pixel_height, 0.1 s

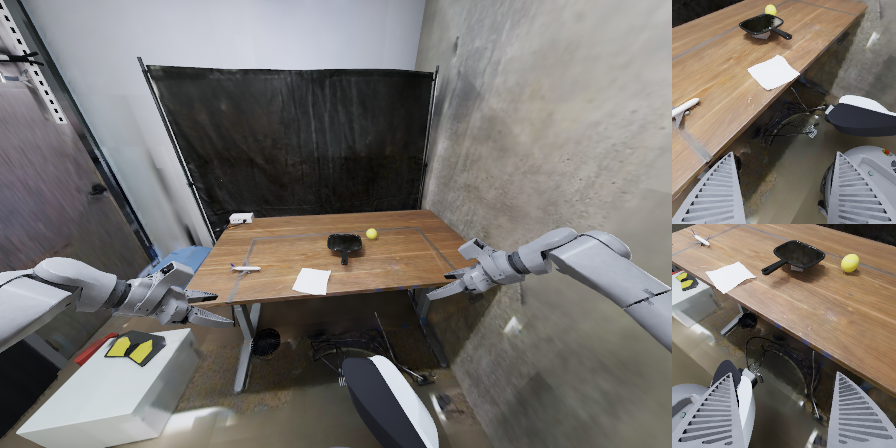R 357 535 506, -41 80 44, 73 0 68, 119. L -345 538 411, 46 77 44, 69 0 -73, 119. Base. Camera 704, 0 50 87, 100 0 0

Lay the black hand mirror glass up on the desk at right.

R440286170 L221310167 B507507498
